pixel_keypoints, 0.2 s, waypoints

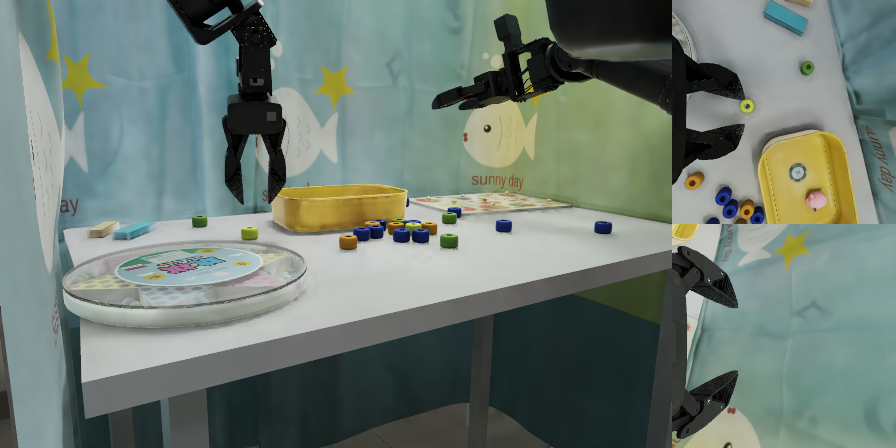R 247 -264 1226, -61 15 78, 77 -12 63, 92. L -130 -43 869, -5 90 44, 98 -4 19, 37. Camera 194, 0 -98 -19

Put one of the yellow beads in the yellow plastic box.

L415359495433467493401469494
